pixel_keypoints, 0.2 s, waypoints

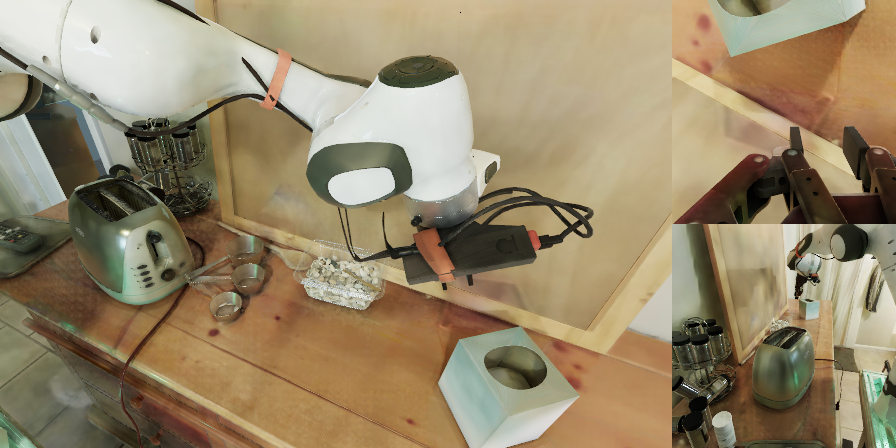R 193 88 523, 35 68 64, -93 23 27, 35. Camera 544, 6 -81 -58

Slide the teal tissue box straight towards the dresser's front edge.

R639528485669600472628603492
